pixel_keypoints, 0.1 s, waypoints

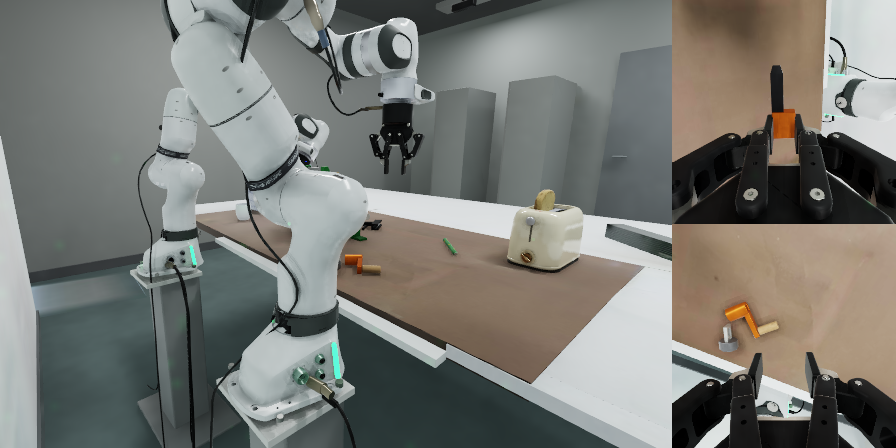R 152 -139 890, -1 98 21, 90 10 -42, 42. L -219 -148 1453, -47 84 -27, -61 -53 -59, 22. Camera 327, 0 -98 -22

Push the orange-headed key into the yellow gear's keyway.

R561348500548419498569420502 L472410490451433485454439476
